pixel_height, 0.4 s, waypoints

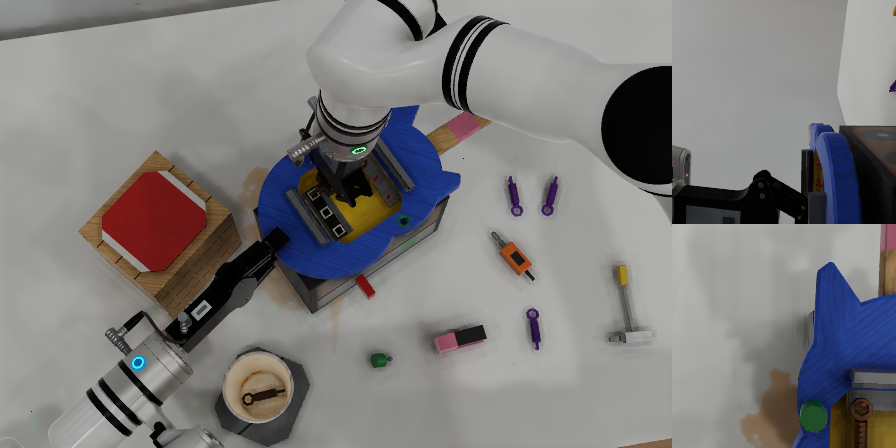R -6 879 309, -10 99 2, 56 8 -82, 8. L -59 886 244, 70 0 72, 0 100 -1, 18. Camera 1037, 0 96 29, 100 0 0

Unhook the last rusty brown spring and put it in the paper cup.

R336175162491502512492 L277246150499500501482
